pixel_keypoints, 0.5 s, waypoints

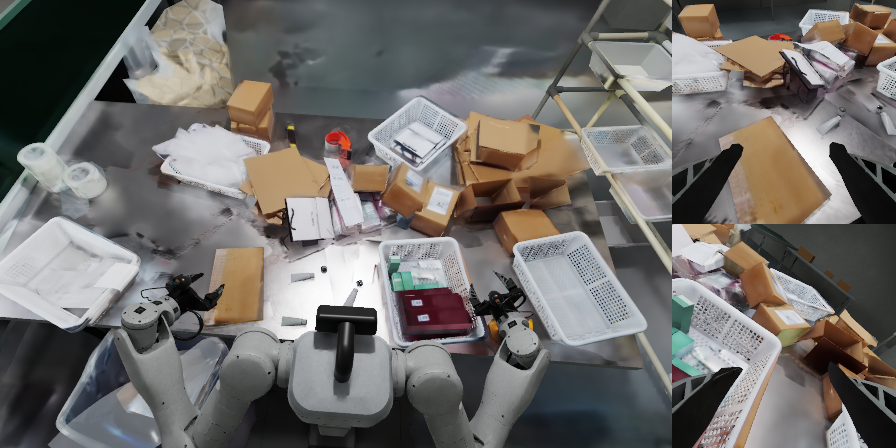R 471 177 1149, -11 -57 81, 82 -51 -25, 82. L -377 171 1087, 36 -30 89, 89 39 -23, 82. Camera 1305, 2 -54 -84

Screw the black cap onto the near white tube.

R641585545616556545633525513
